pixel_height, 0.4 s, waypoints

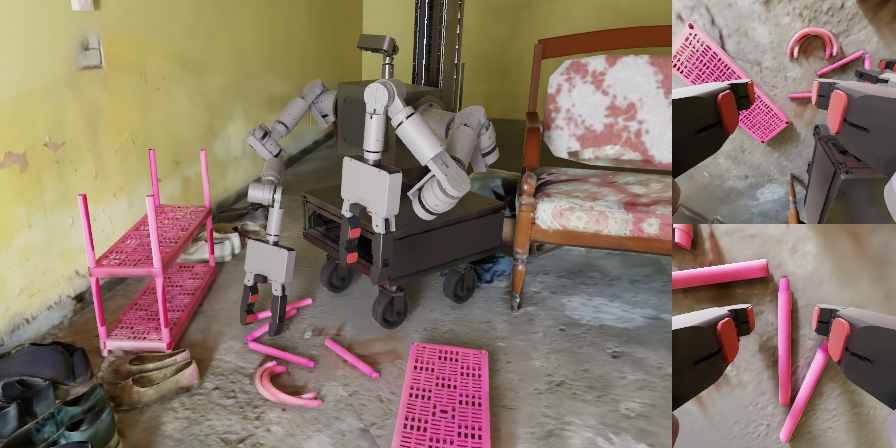R -255 1010 1758, -15 97 -21, -81 0 59, 106. L 72 640 1411, -6 100 2, -55 -5 83, 106. Camera 1042, 0 34 94, 100 0 0

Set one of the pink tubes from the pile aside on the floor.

R260327030500501500500 L363269402500500500500
